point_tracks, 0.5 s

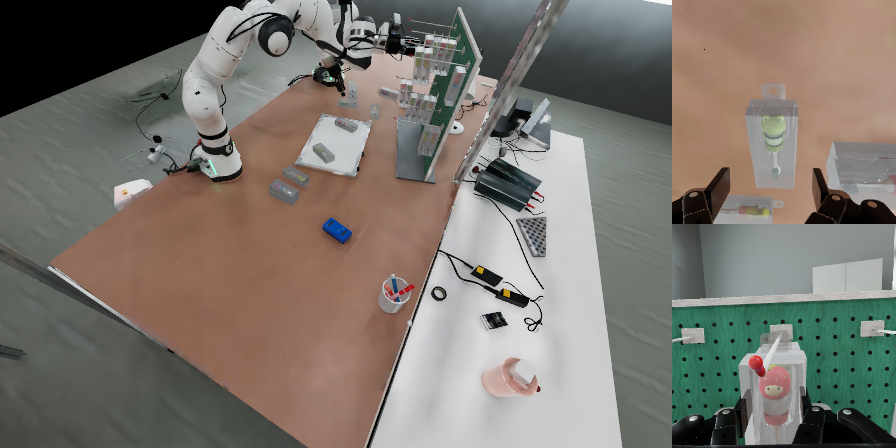R 382 -747 1131, 99 15 -4, -14 78 -60, 45. L 47 -786 1593, 41 56 72, 4 -80 60, 72. Camera 876, 6 -60 -80
0: (398.0, 44.4, 1.136)
1: (425.8, 44.8, 1.151)
2: (426.7, 50.8, 1.111)
10: (335.6, 72.9, 1.507)
11: (344.1, 88.6, 1.621)
12: (343.7, 96.3, 1.565)

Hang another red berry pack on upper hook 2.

0: (399.2, 44.6, 1.135)
1: (427.3, 46.9, 1.137)
2: (427.7, 49.2, 1.122)
